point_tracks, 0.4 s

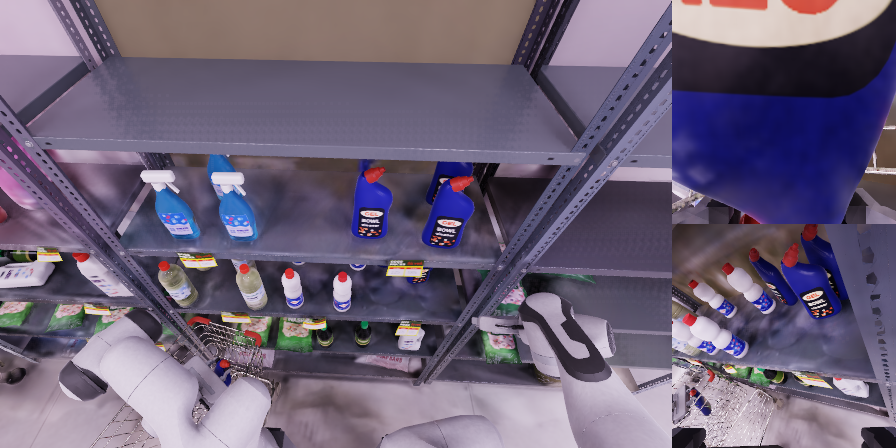R 429 276 923, -56 12 82, 83 16 54, 78. L -434 539 1231, 62 -48 62, -78 -46 43, 48. Camera 1149, 0 -65 -76
0: (530.7, 327.0, 0.824)
1: (476.2, 320.9, 0.896)
2: (496.0, 320.9, 0.949)
10: (193.6, 390.8, 1.156)
11: (216.3, 359.9, 1.245)
12: (227.5, 371.5, 1.216)

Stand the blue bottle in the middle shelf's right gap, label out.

0: (531.4, 326.4, 0.825)
1: (476.9, 320.5, 0.897)
2: (496.6, 320.6, 0.950)
10: (193.9, 376.6, 1.131)
11: (222.1, 350.3, 1.203)
12: (226.2, 355.4, 1.190)
